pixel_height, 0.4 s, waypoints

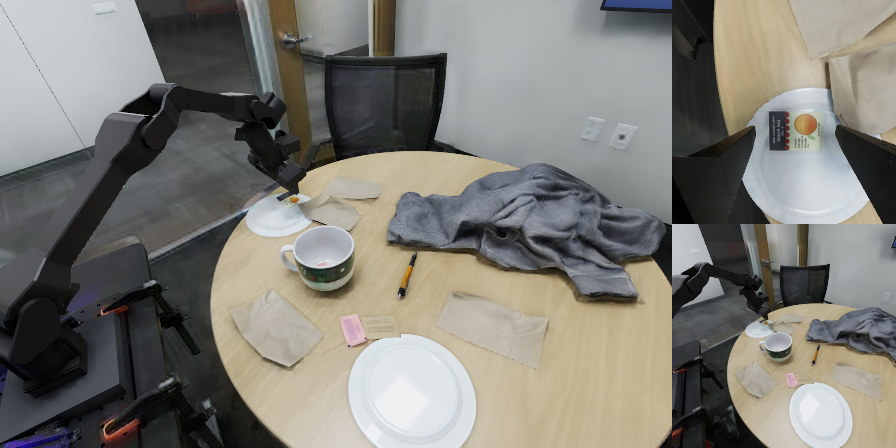R -167 474 753, 23 95 21, 64 1 -77, 73. Camera 531, -5 63 77, 100 8 0

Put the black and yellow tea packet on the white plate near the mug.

R288197022500501500501
